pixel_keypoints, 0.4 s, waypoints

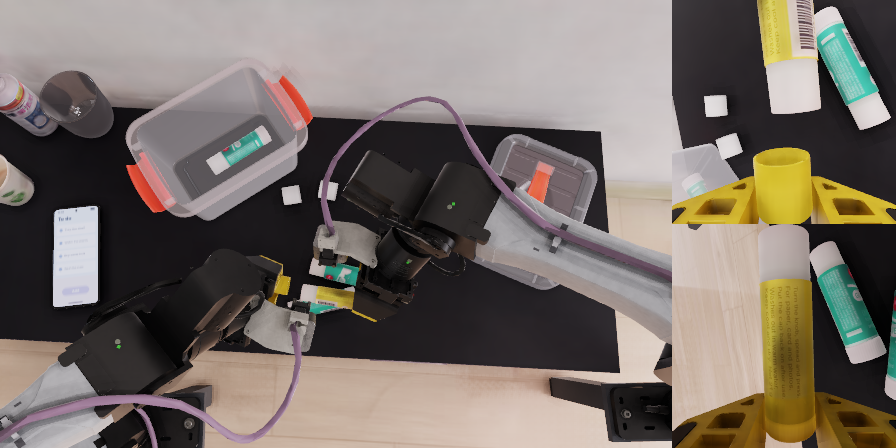R 36 100 648, -42 63 65, 17 -65 74, 23. L -86 79 650, 42 -19 89, -23 93 30, 23. Camera 771, 0 -23 -97

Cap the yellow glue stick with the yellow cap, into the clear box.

R573531498526622511528604485 L380636511434601505437581516
